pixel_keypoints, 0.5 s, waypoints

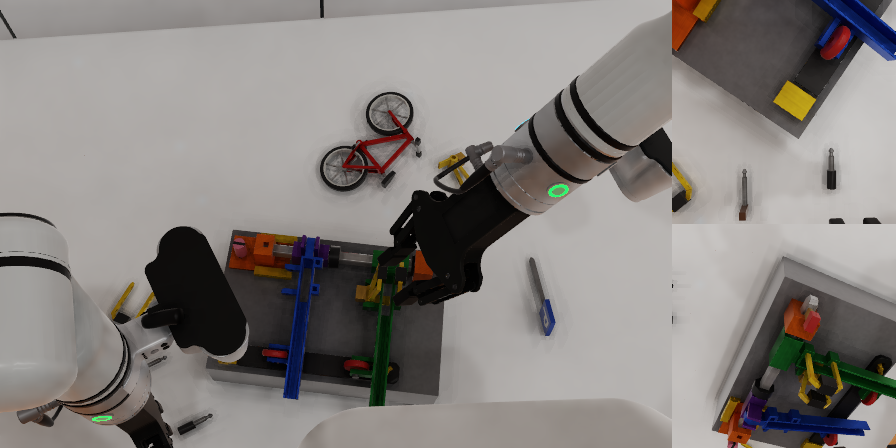R 56 42 619, -53 52 67, 32 86 -41, 30. L -161 176 659, 0 43 90, 47 80 -38, 15. Camera 753, 0 -43 -91

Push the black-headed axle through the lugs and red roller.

R658468513550565496584628514 L285749500328825499312764501
